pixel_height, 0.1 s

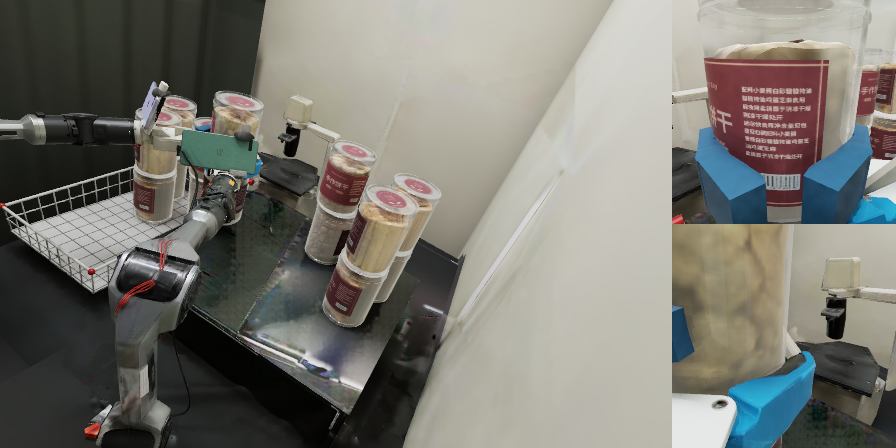R -149 441 919, -14 5 99, 99 0 14, 109. L -164 387 906, 93 -10 37, 37 1 -93, 109. Camera 800, 15 51 85, 96 -29 0

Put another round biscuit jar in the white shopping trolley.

R222155365500498500476 L218137418499497501477
